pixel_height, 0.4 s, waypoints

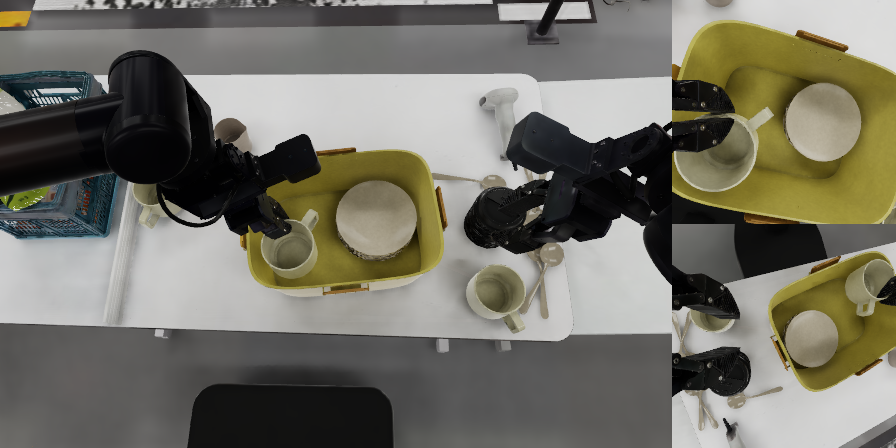R 217 605 220, -32 94 13, 37 0 93, 35. L -130 690 257, 21 97 9, 32 1 -95, 6. Camera 845, -5 94 35, 100 5 0

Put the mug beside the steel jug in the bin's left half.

R507223240500500500499 L286239087499500500494
